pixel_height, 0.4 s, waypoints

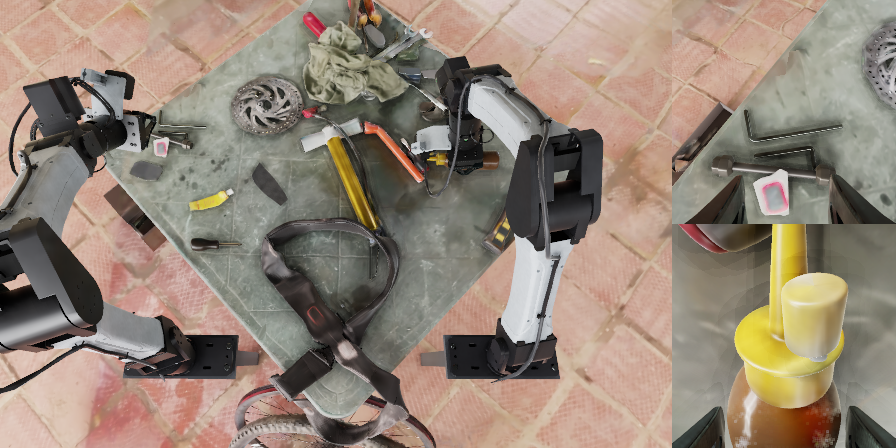R 274 794 420, 25 97 -3, 4 2 100, 59. L -385 682 450, 14 68 72, 98 0 -19, 43. Camera 828, 0 95 32, 100 0 0

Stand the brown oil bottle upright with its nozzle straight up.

R465161030499501500495 L140119146500500500501
